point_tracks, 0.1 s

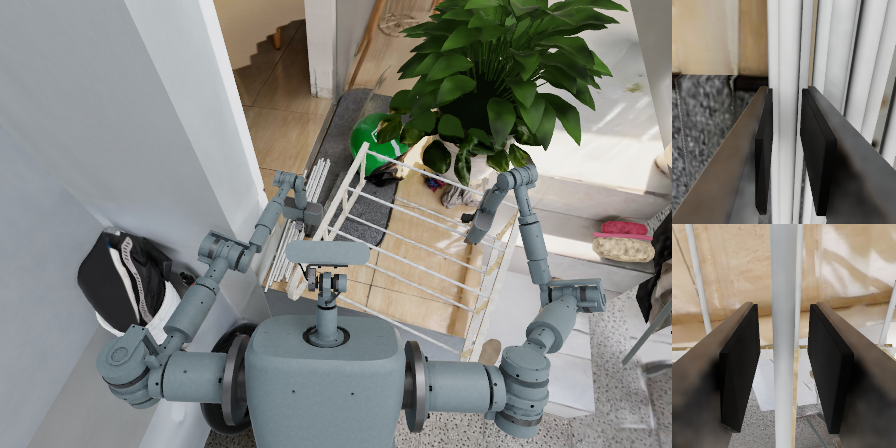R 452 45 1293, -1 52 86, 45 -76 47, 26. L -132 20 1553, -3 51 86, -96 -24 11, 15. Camera 1364, -1 -52 -86
0: (482.2, 218.3, 1.190)
1: (468.4, 242.7, 1.282)
2: (472.2, 231.9, 1.303)
10: (302.1, 213.0, 1.449)
11: (299.3, 227.9, 1.554)
12: (307.6, 230.0, 1.551)

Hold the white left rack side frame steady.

0: (482.2, 218.3, 1.190)
1: (469.4, 239.5, 1.288)
2: (471.1, 234.9, 1.297)
10: (302.1, 213.0, 1.449)
11: (301.1, 228.3, 1.554)
12: (305.8, 229.5, 1.551)
